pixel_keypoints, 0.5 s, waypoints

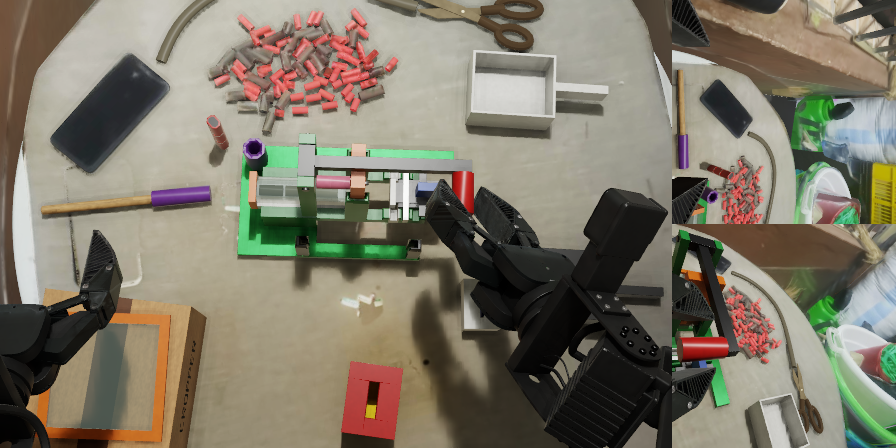R 123 -23 835, -33 -59 74, 86 13 49, 44. L -258 4 769, -3 -70 71, 100 -5 -1, 108. Camera 1005, 0 -21 -98

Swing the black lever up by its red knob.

R689582501612458508642466492
